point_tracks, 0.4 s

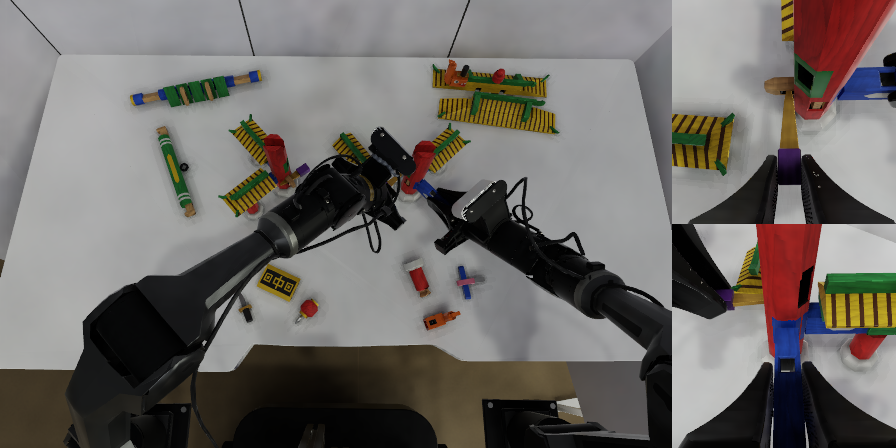R 172 -42 724, -58 -47 67, 74 -64 19, 16. L 77 -58 728, 38 -11 92, 67 72 -19, 14. Camera 750, 0 -29 -96
0: (497.4, 233.6, 0.644)
1: (430.9, 205.8, 0.721)
2: (445.7, 192.3, 0.727)
10: (358.3, 193.1, 0.618)
11: (388.6, 196.8, 0.725)
12: (374.9, 182.8, 0.732)

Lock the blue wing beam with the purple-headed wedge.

0: (497.4, 233.4, 0.644)
1: (434.3, 202.5, 0.722)
2: (442.6, 195.0, 0.726)
10: (365.1, 187.8, 0.622)
11: (391.2, 189.7, 0.731)
12: (383.1, 181.4, 0.734)
